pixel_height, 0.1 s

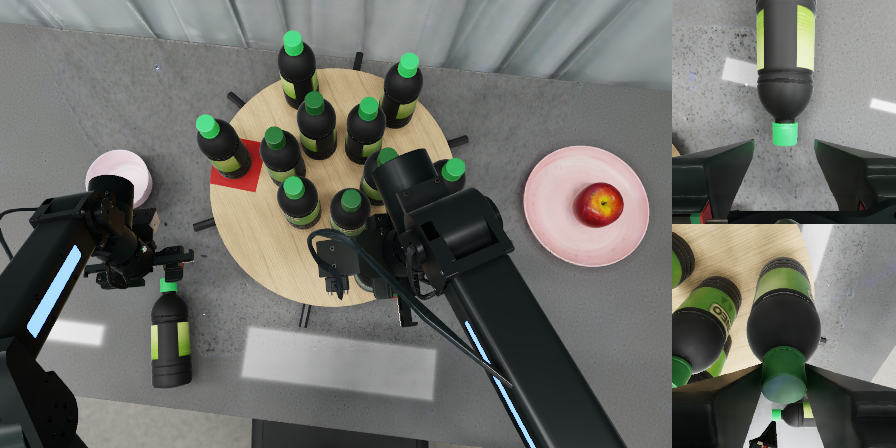R 53 609 57, -25 97 -4, 10 -2 -99, 28. L -316 774 42, 4 96 -27, -99 1 -12, 57. Camera 853, -1 98 18, 100 1 0

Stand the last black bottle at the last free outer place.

R373263234500476501472 L164284055500500500501
